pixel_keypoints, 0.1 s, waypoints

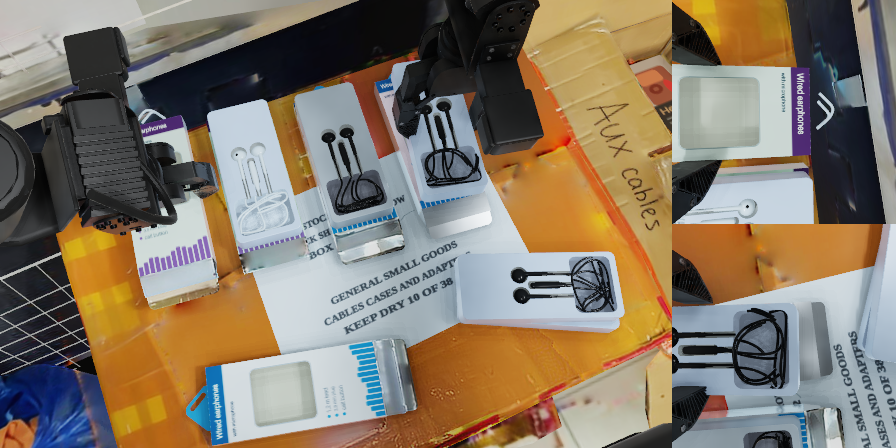R 118 -114 729, 0 35 94, -98 17 -6, 71. L -193 -31 704, -8 6 99, 97 -24 9, 80. Camera 698, 0 -35 -94

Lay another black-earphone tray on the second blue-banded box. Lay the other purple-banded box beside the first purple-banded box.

R615261503617344502576359503 L301438512351447507300466513
